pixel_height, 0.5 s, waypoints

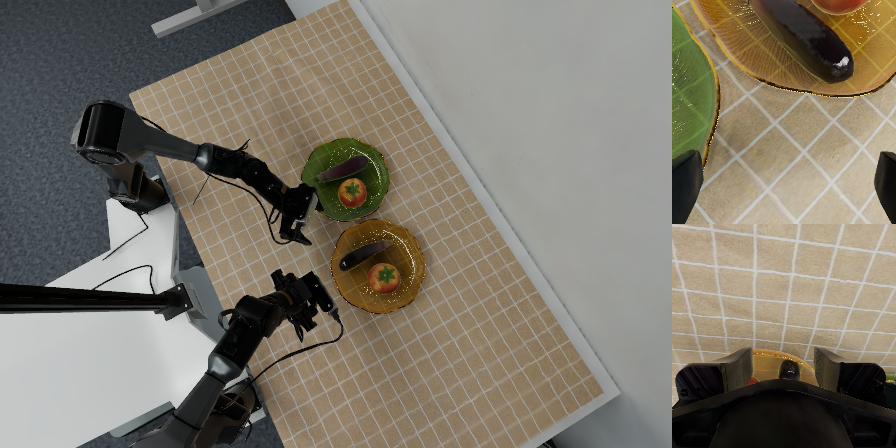R -71 819 31, 28 94 20, -57 -1 82, 55. L -61 851 202, 54 76 -37, -29 -25 -93, 95. Camera 942, 0 97 23, 100 0 0

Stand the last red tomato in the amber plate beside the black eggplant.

R306293123500500500501 L298220096499499501501
